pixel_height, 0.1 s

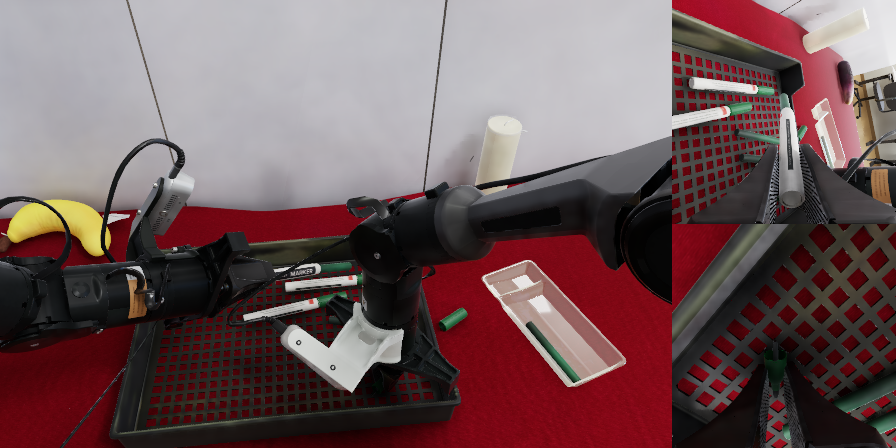R 44 551 320, 0 100 -3, -76 2 65, 9. L -96 428 373, 71 47 53, 59 -80 -7, 13. Camera 570, -2 69 73, 100 3 0

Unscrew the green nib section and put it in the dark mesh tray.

R387377019501499498514 L265266153508501491487
